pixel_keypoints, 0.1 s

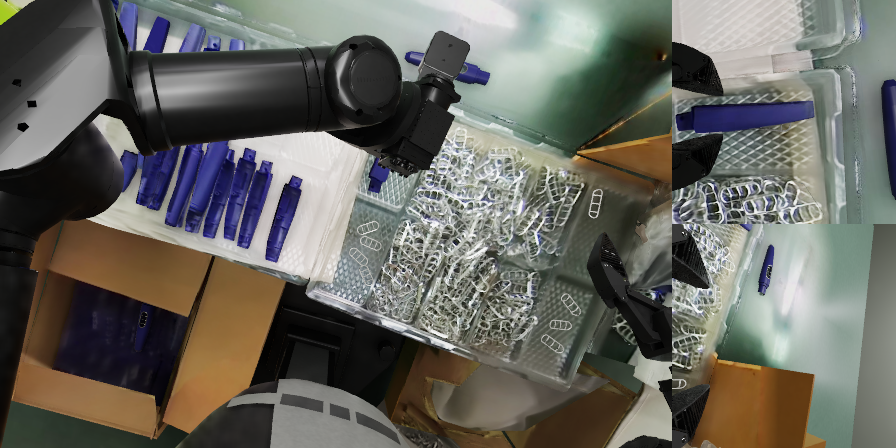R 400 7 480, 2 -85 52, 100 1 -2, 92. L 88 -122 640, 0 -8 100, 91 42 3, 39. Camera 700, 0 8 -100

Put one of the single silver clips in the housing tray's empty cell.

L561401481562425485537398484
